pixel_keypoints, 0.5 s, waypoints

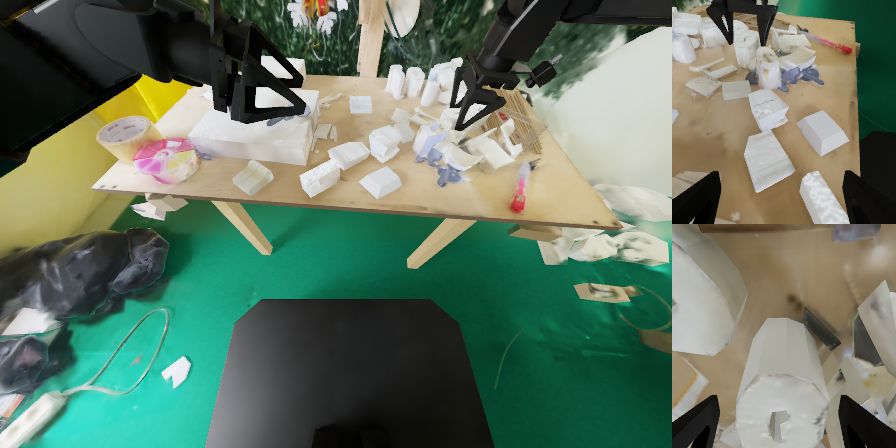R 261 -232 402, -10 48 87, -12 86 -49, 67. L -56 -183 259, 90 11 42, 13 86 -50, 70. Base. Camera 277, 0 -50 -87

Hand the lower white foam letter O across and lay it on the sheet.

R672231507618328494626356517 L354239500460331495459280504 B500500500
